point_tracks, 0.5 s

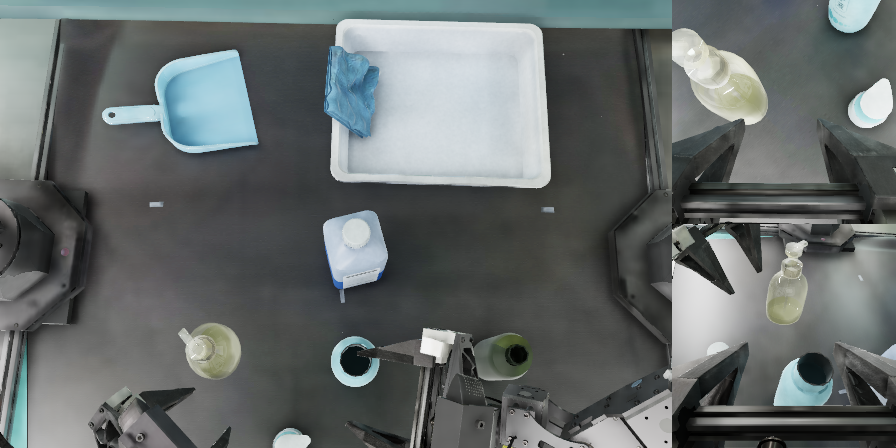R 28 167 600, -87 -8 48, 16 -98 11, 64. L -147 214 671, 44 -30 84, 71 70 -12, 54. Camera 803, -1 -26 -97
0: (482.5, 418.9, 0.543)
1: (357.3, 433.3, 0.595)
2: (369.9, 348.2, 0.605)
10: (125.5, 487.2, 0.570)
11: (227.6, 439.7, 0.667)
12: (182.4, 390.7, 0.676)

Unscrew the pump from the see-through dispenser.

0: (408.5, 346.3, 0.553)
1: (307.9, 408.3, 0.599)
2: (294.1, 324.0, 0.616)
10: (106.3, 455.6, 0.537)
11: (207.8, 386.6, 0.635)
12: (150.2, 354.9, 0.643)
